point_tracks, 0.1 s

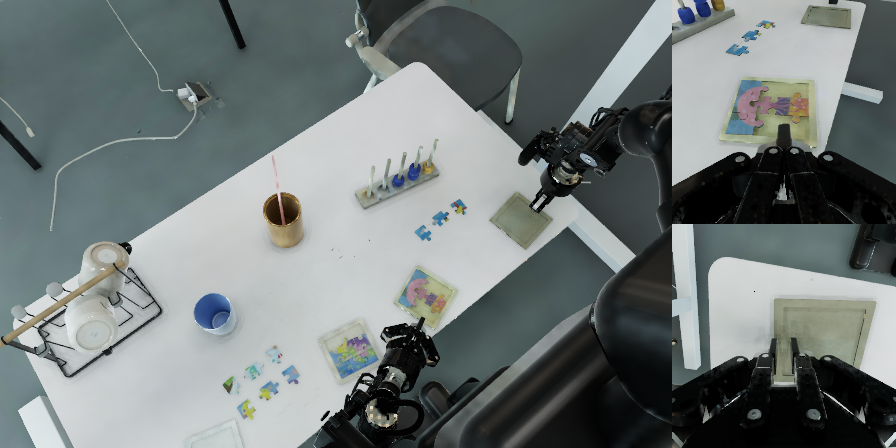R 482 -46 1194, 1 39 92, -69 67 -28, 17. L 180 212 1067, 43 -50 75, 87 45 -19, 0. Camera 1108, 0 -40 -92
0: (557.7, 181.3, 1.084)
1: (542.2, 199.7, 1.199)
2: (533.3, 210.0, 1.189)
10: (402.0, 363.4, 0.977)
11: (424.7, 325.7, 1.065)
12: (416.3, 321.1, 1.069)

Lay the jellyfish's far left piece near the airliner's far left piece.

0: (549.9, 186.1, 1.067)
1: (534.1, 205.6, 1.182)
2: (526.7, 214.5, 1.173)
10: (403.6, 363.4, 0.979)
11: (426.3, 325.9, 1.067)
12: (417.8, 321.2, 1.071)
